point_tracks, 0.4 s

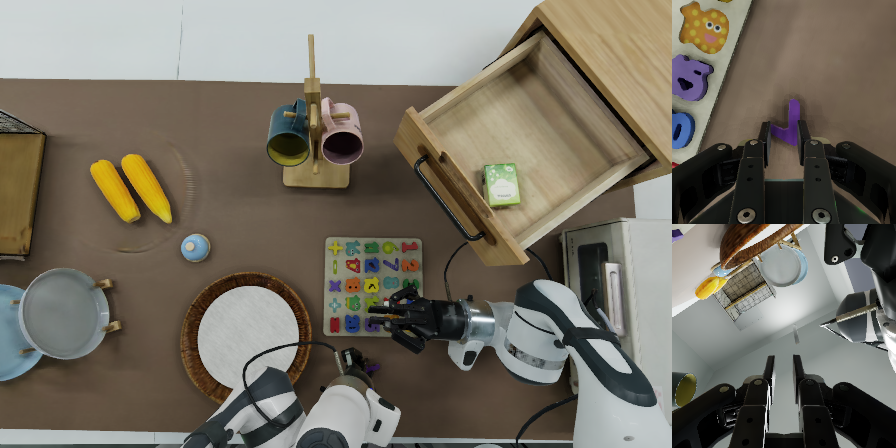R 75 172 689, -99 -10 -12, -1 78 -62, 19. L 66 319 802, 25 5 97, 35 93 -14, 25. Camera 859, 0 -15 -99
0: (436.0, 319.5, 0.703)
1: (375.0, 305.5, 0.701)
2: (376.2, 324.6, 0.677)
10: (354.9, 389.5, 0.686)
11: (369.4, 378.5, 0.799)
12: (362.0, 358.3, 0.805)

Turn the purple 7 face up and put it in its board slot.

0: (435.9, 319.5, 0.703)
1: (374.9, 305.6, 0.701)
2: (376.1, 324.6, 0.677)
10: (347.1, 389.4, 0.652)
11: (367.9, 373.2, 0.762)
12: (362.3, 364.8, 0.767)
